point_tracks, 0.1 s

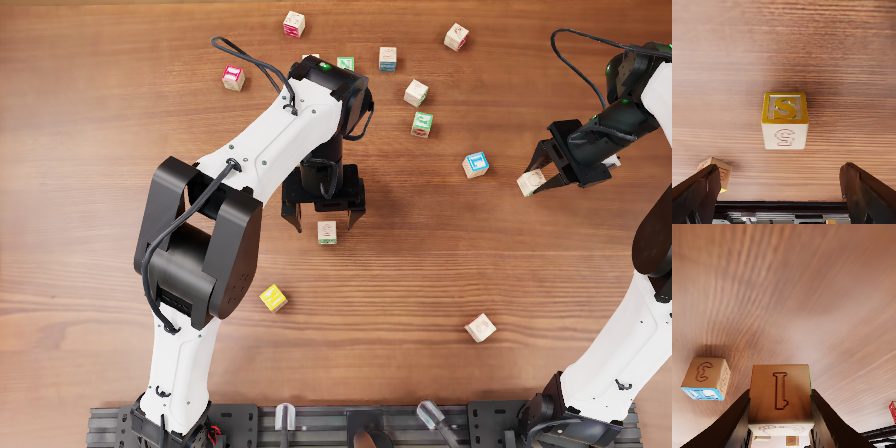R 316 -69 781, -41 41 82, 34 90 -28, 30. L -17 -1 760, 3 63 78, 100 -4 -1, 74. Camera 787, -1 -30 -95
0: (599.9, 138.3, 0.683)
1: (528.6, 166.4, 0.788)
2: (543.0, 194.0, 0.774)
10: (320.6, 167.1, 0.667)
11: (355.3, 222.1, 0.760)
12: (294.5, 224.2, 0.761)

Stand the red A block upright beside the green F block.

0: (594.3, 134.1, 0.639)
1: (518.3, 165.2, 0.738)
2: (526.0, 176.0, 0.739)
10: (284.8, 137.6, 0.620)
11: (326.8, 186.4, 0.726)
12: (263.5, 185.7, 0.730)
